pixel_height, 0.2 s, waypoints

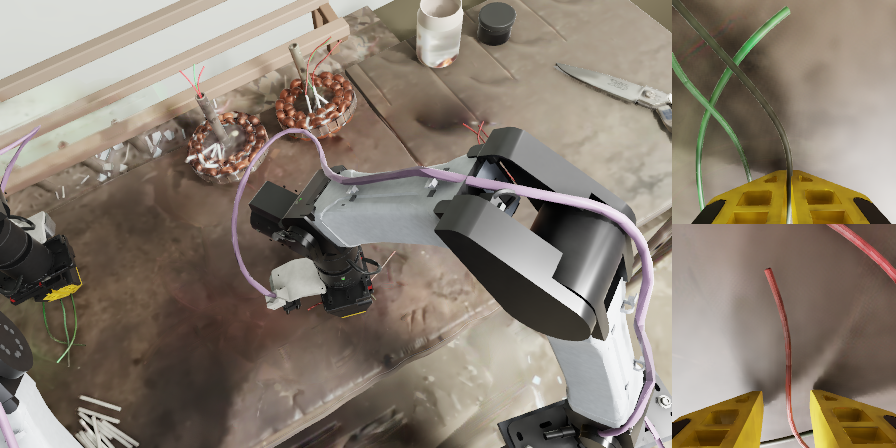R -55 706 260, 3 100 -1, -23 2 97, 24. L -487 702 284, 0 100 -2, 87 1 50, 1. Camera 714, -9 88 47, 99 10 0

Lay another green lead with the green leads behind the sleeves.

R345292005501498502501 L067287010501500499499
